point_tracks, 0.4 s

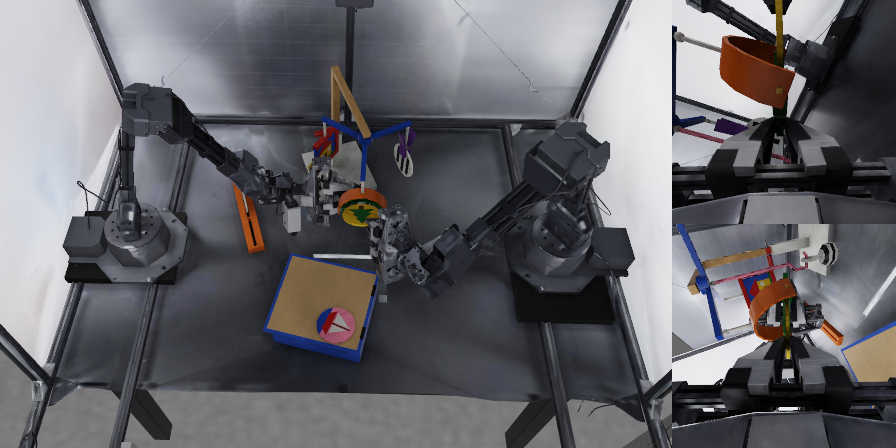R 69 0 1195, -42 -49 76, 1 84 55, 4. L 53 -64 1291, 100 3 -5, 0 83 56, 7. Camera 1206, 0 -57 -82
0: (401.6, 256.4, 1.103)
1: (371.1, 218.9, 1.188)
2: (370.8, 228.9, 1.201)
10: (304.7, 192.1, 1.298)
11: (360.7, 199.4, 1.299)
12: (361.0, 188.3, 1.283)

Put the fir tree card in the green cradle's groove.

0: (401.7, 255.4, 1.110)
1: (371.7, 218.5, 1.195)
2: (371.4, 226.9, 1.206)
10: (304.7, 192.1, 1.298)
11: (360.7, 197.9, 1.297)
12: (360.9, 189.8, 1.286)
